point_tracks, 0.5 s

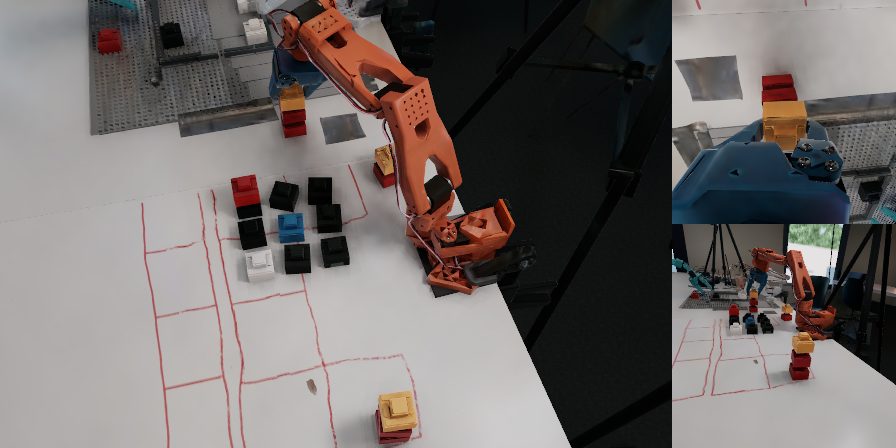R -59 -171 785, -13 36 92, -98 11 -18, 30. Camera 658, 0 -52 -85
0: (298.2, 37.7, 0.674)
1: (310.3, 94.8, 0.789)
2: (272.9, 97.4, 0.780)

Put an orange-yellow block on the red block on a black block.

0: (257.6, 89.0, 0.613)
1: (265.7, 145.7, 0.726)
2: (236.6, 152.4, 0.714)
